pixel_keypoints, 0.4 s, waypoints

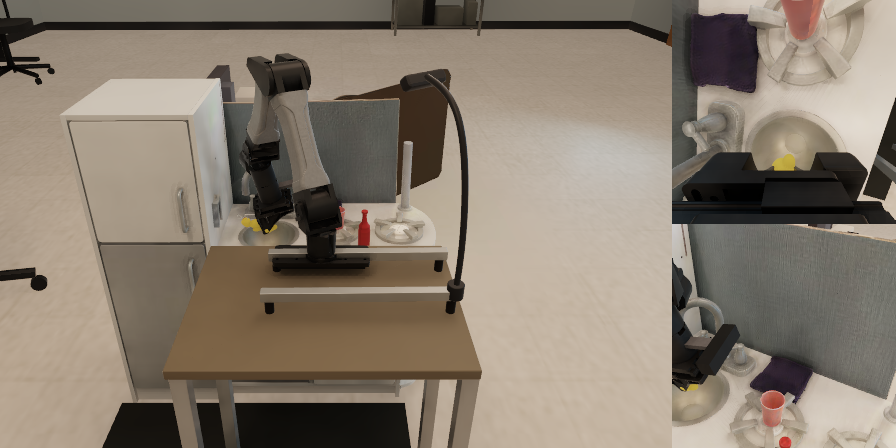R -192 8 1464, 19 73 65, 16 63 -76, 24. Camera 740, 0 -87 -49

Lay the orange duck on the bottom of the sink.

R426473509438516507438528514
